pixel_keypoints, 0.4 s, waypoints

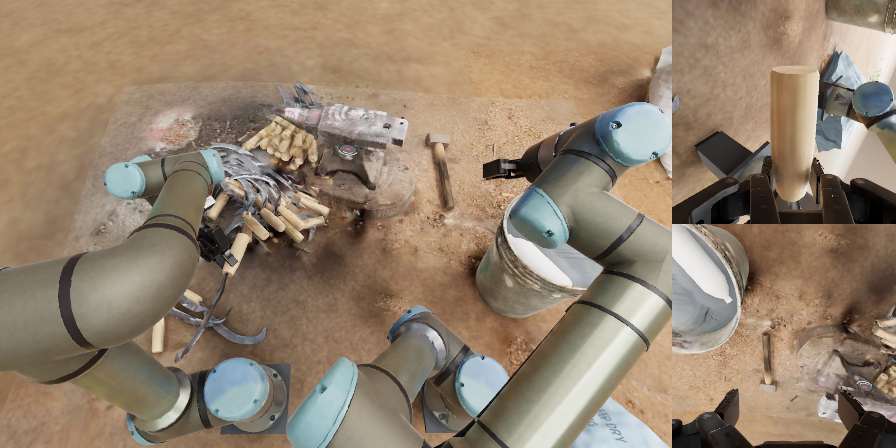R 358 -101 727, 1 2 100, -100 1 1, 87. L -270 99 887, 65 74 17, 62 -38 -69, 35. Camera 1197, 0 -52 -86

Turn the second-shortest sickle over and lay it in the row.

R705411500 L391501563426534523421544481
